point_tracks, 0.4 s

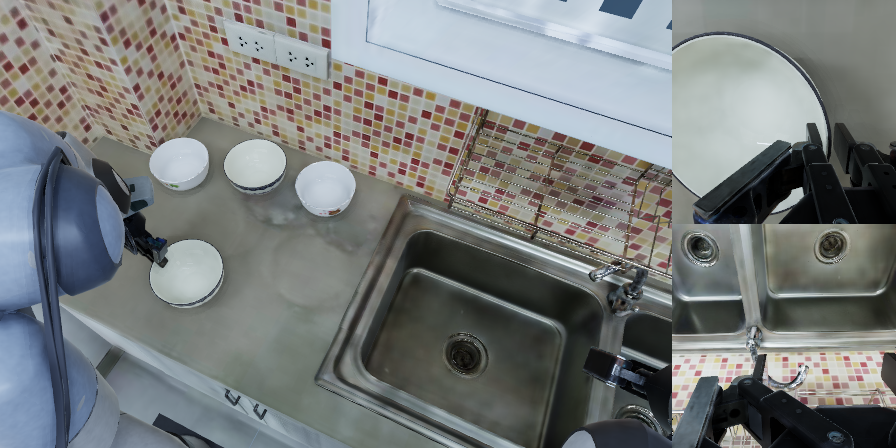R 366 188 570, 18 13 97, -91 -36 22, 88. L -381 78 1006, 22 60 77, -88 -21 42, 18. Camera 962, 0 -53 -85
0: (691.3, 401.8, 0.453)
1: (684.3, 398.0, 0.558)
2: (591.1, 359.5, 0.582)
10: (127.1, 226.9, 0.914)
11: (152.3, 258.0, 1.014)
12: (165.1, 262.3, 0.998)

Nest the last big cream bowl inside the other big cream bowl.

10: (124.9, 224.0, 0.909)
11: (146.4, 254.4, 1.014)
12: (167.3, 261.3, 0.988)
